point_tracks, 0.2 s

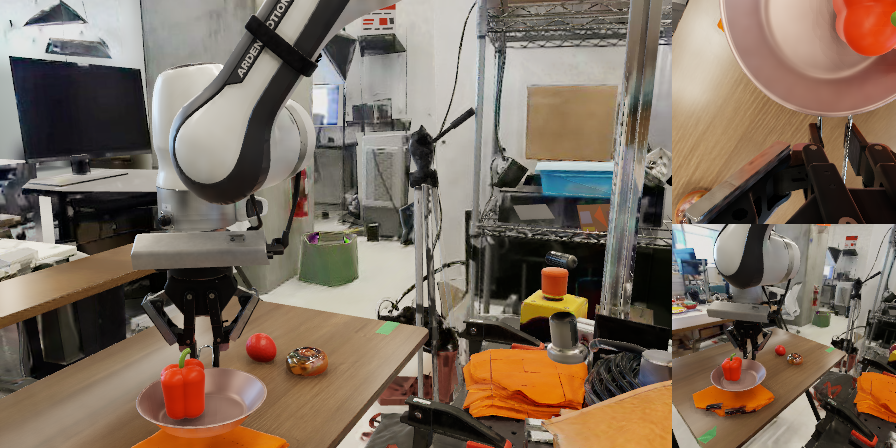R -159 168 743, 0 98 21, -99 3 -14, 23. Camera 398, 0 -98 -20
0: (200.4, 266.8, 0.718)
1: (223.3, 360.7, 0.746)
2: (187.2, 363.0, 0.740)

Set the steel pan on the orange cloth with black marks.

0: (179.7, 292.6, 0.720)
1: (193.0, 386.2, 0.746)
2: (176.0, 387.2, 0.743)
